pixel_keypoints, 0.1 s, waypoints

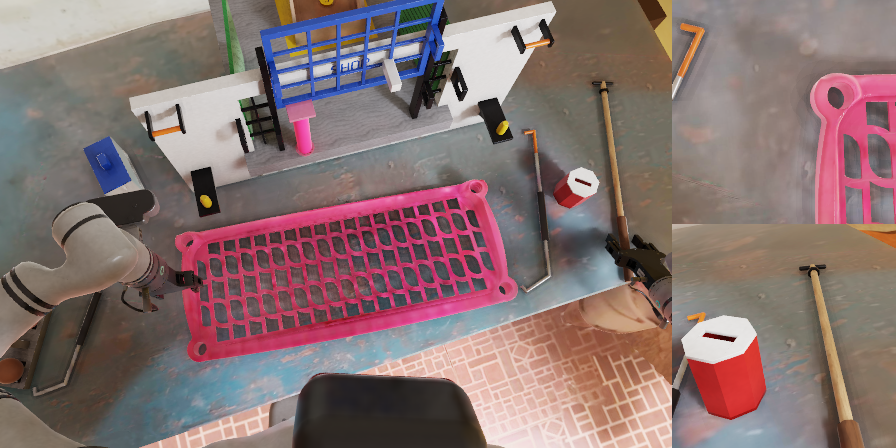R 557 35 1004, -4 -55 83, 100 4 7, 48. L -268 110 876, 0 29 96, 98 -19 6, 55. Camera 992, 0 -29 -96

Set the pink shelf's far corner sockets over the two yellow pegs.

R819579442762530459801530456 L318577500365591500317604500
